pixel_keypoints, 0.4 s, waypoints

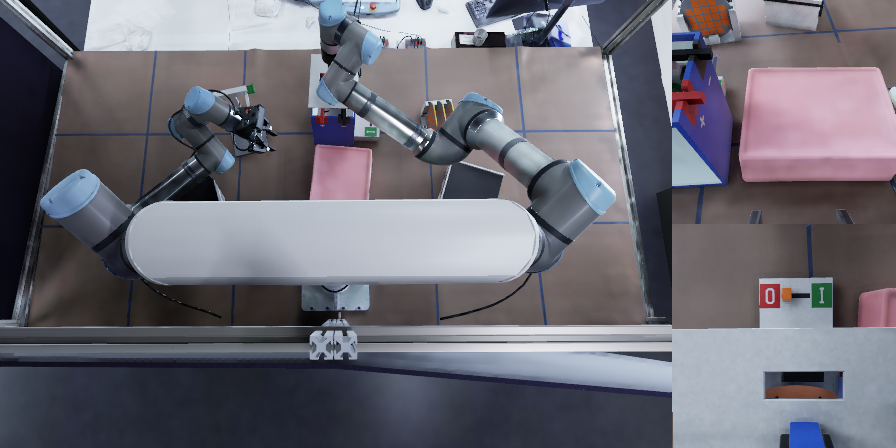R -8 -503 1394, 0 22 98, -4 98 -22, 23. L -216 -282 1399, 58 23 78, -9 97 -21, 52. Camera 1607, -1 -21 -98

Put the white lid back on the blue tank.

R497253513498281510497289513 L411356500436392500439363500
